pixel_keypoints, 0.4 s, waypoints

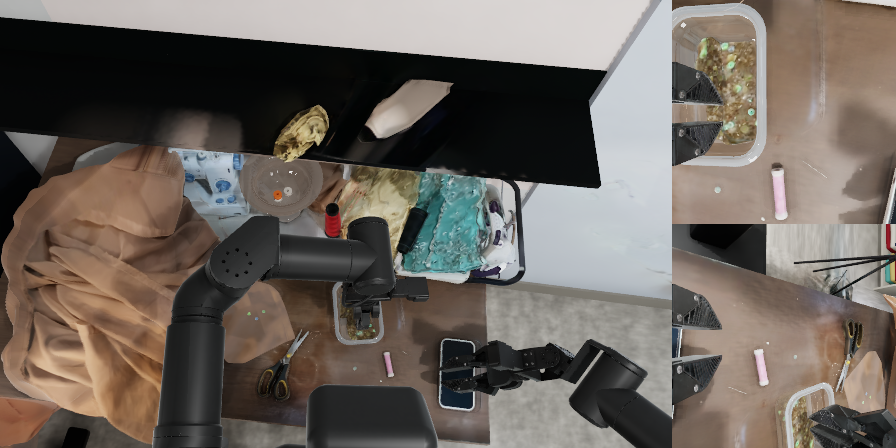R 240 322 1174, -72 30 62, 3 -89 46, 24. L 58 219 1255, -2 47 88, 7 88 -47, 17. Camera 1281, 2 -46 -89

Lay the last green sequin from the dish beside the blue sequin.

R661711500611740499610705501 L536625535534662533531635534
